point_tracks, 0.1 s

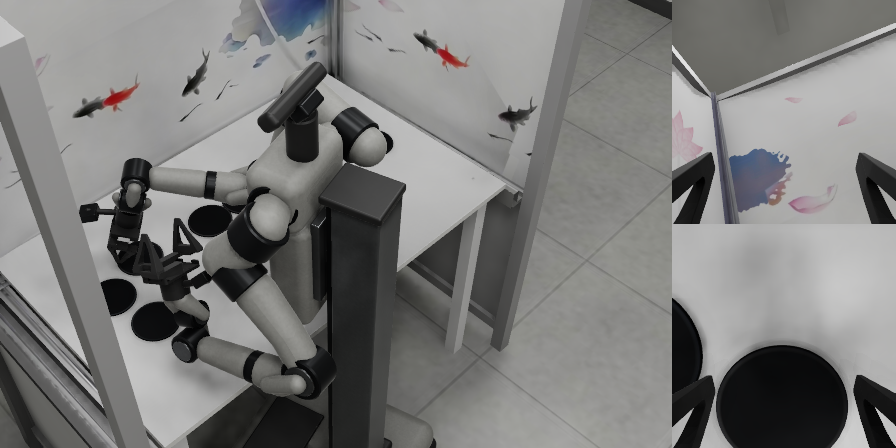R -513 51 2066, -31 67 68, -4 -72 69, 89. L -337 14 1670, -16 -94 -29, 52 -33 79, 90. Base. Camera 1573, 0 -69 -72
0: (129.3, 211.3, 1.985)
1: (119.2, 262.2, 2.029)
2: (125.0, 228.5, 2.104)
10: (175.3, 288.6, 1.704)
11: (181.0, 222.2, 1.713)
12: (142.4, 241.2, 1.627)
base: (0.000, 0.000, 0.000)

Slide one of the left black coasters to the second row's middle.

0: (130.0, 211.9, 1.986)
1: (120.3, 262.9, 2.030)
2: (126.2, 229.3, 2.105)
10: (175.3, 288.6, 1.704)
11: (180.9, 222.3, 1.712)
12: (142.4, 241.2, 1.627)
